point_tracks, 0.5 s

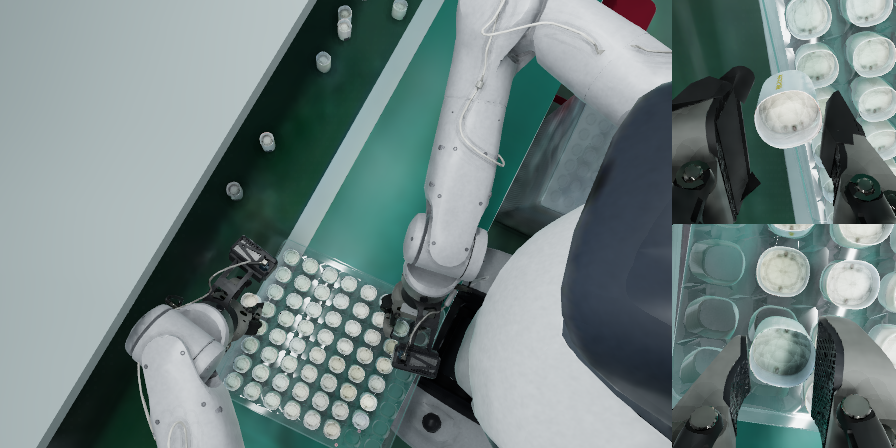R 113 183 905, -15 63 76, -96 -26 3, 28. L -146 130 871, 20 -11 97, 81 58 -10, 28. Camera 1011, 0 -18 -98
0: (419.5, 292.2, 0.813)
1: (414.3, 332.2, 0.904)
2: (387.5, 324.8, 0.905)
10: (219.2, 321.8, 0.754)
11: (260.6, 309.6, 0.869)
12: (237.8, 292.6, 0.874)

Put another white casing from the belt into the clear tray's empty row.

0: (422.4, 294.7, 0.824)
1: (407.3, 331.2, 0.916)
2: (396.4, 328.3, 0.916)
10: (219.1, 322.0, 0.754)
11: (253.7, 304.8, 0.870)
12: (244.3, 297.8, 0.872)
